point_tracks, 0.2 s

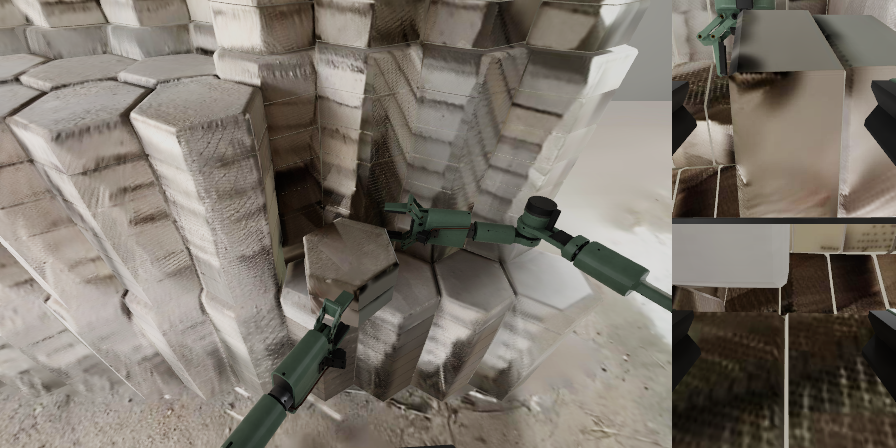R 115 -7 783, -98 -11 14, -1 -75 -67, 75. L 22 167 623, 53 -47 71, -6 81 58, 75. Base. Head -4 42. Camera 1172, 0 -75 -66
0: (433.3, 226.6, 0.766)
1: (381.4, 235.2, 0.814)
2: (384.7, 206.0, 0.751)
10: (311.5, 356.9, 0.538)
11: (345.6, 325.2, 0.651)
12: (349.3, 293.0, 0.596)
base: (0.000, 0.000, 0.000)
head: (-0.070, 0.733)

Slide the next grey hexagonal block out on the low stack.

0: (428.4, 225.4, 0.770)
1: (376.9, 234.1, 0.817)
2: (380.0, 204.6, 0.754)
10: (311.6, 356.9, 0.538)
11: (345.6, 325.3, 0.651)
12: (349.4, 293.0, 0.595)
head: (-0.068, 0.731)
